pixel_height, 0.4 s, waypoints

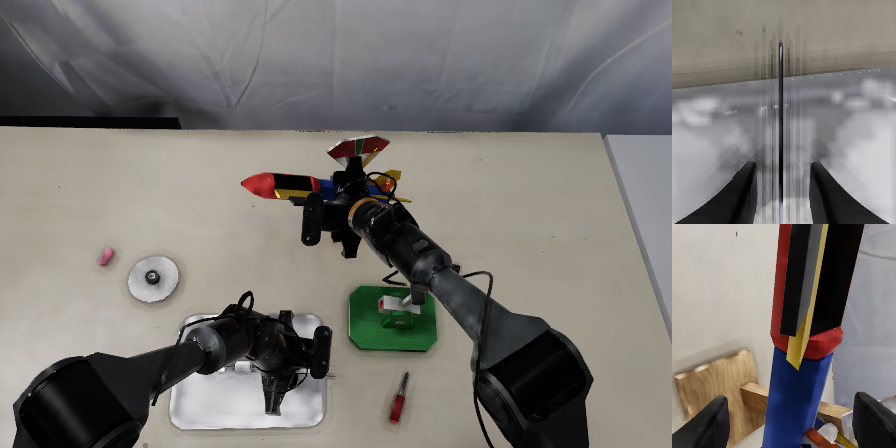R 35 752 462, -29 69 66, 1 -69 73, 64. L -33 899 203, 25 97 -3, -10 0 -100, 25. Camera 926, 4 88 48, 100 -4 0

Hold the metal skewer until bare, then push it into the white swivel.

R337199174499499499501 L293372023501498499495
